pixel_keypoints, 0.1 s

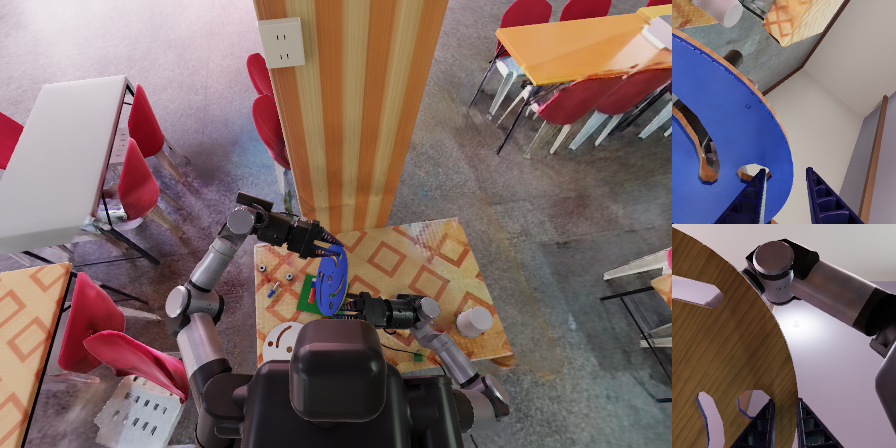R -2 253 866, -97 -10 -23, 3 87 -50, 15. L 9 73 874, 93 29 22, 35 -85 -39, 28. Camera 1314, -2 -48 -88

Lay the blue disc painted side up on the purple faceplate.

R538633500499626496499637504 L465522502507530504502547500
